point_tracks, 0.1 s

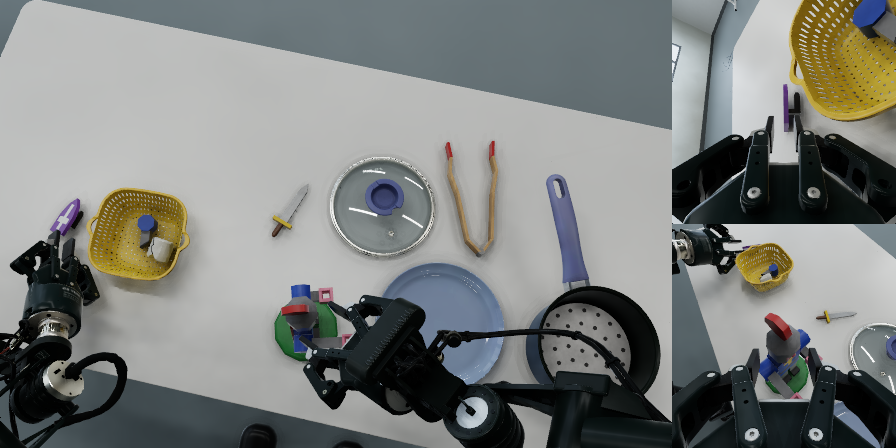R -17 125 785, -58 -23 78, 64 -73 25, 52. L -420 29 977, -22 -68 70, 56 50 66, 24. Camera 992, 0 -28 -96
0: (383.8, 365.6, 0.691)
1: (303.0, 348.6, 0.776)
2: (340.5, 303.7, 0.794)
10: (54.3, 302.8, 0.893)
11: (73.4, 249.5, 0.992)
12: (49.4, 235.7, 0.963)

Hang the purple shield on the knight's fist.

0: (383.8, 365.7, 0.691)
1: (302.7, 349.0, 0.776)
2: (340.9, 303.3, 0.795)
10: (57.5, 292.7, 0.909)
11: (76.0, 241.3, 1.008)
12: (52.5, 227.6, 0.979)
